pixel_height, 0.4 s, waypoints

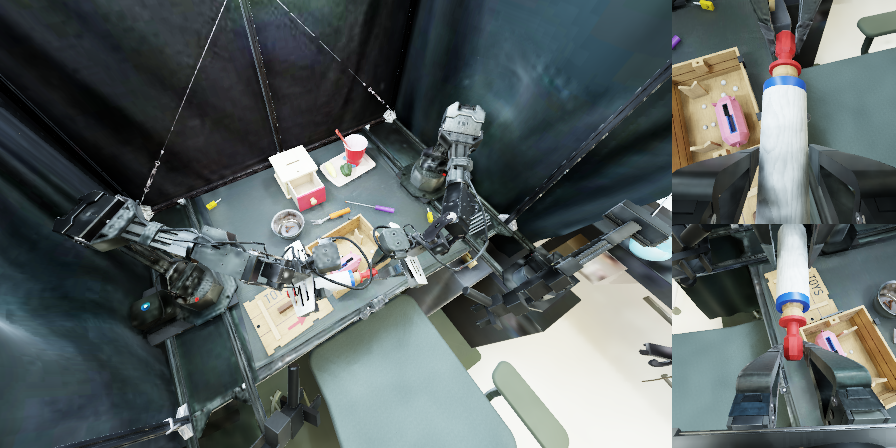R 86 583 220, -71 67 -21, -28 0 96, 19. L -26 577 192, 56 82 14, 26 -1 -97, 39. Camera 837, 0 85 52, 100 0 0

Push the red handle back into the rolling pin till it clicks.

R366273253500500501481 L326283260500500500461
